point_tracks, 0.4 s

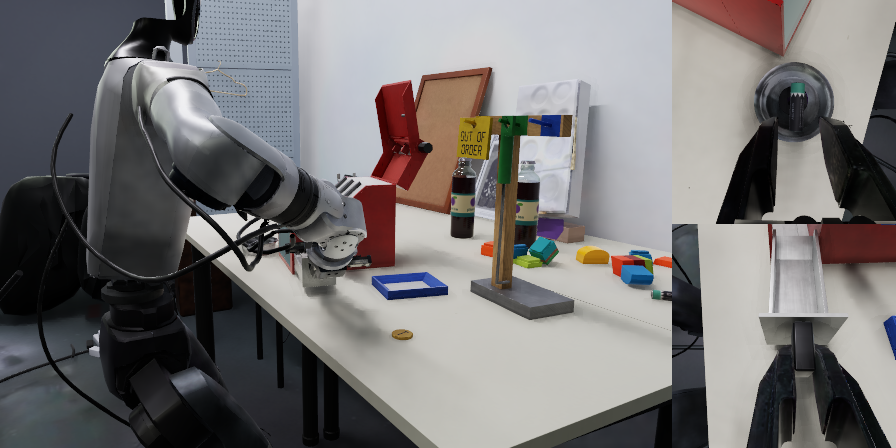R -21 71 784, -16 41 90, 98 -6 20, 12. L -170 -20 1071, 35 91 -24, -75 12 -66, 27. Camera 259, -1 -98 -19
0: (334.4, 240.7, 0.677)
1: (310.8, 272.9, 0.781)
2: (332.1, 271.2, 0.787)
10: (233.5, 161.6, 1.099)
11: (241.6, 215.2, 1.055)
12: (261.4, 212.8, 1.086)

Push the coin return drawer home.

0: (340.4, 240.8, 0.686)
1: (316.9, 273.0, 0.790)
2: (329.9, 272.0, 0.795)
10: (233.6, 161.5, 1.099)
11: (241.4, 215.2, 1.055)
12: (261.7, 212.7, 1.087)
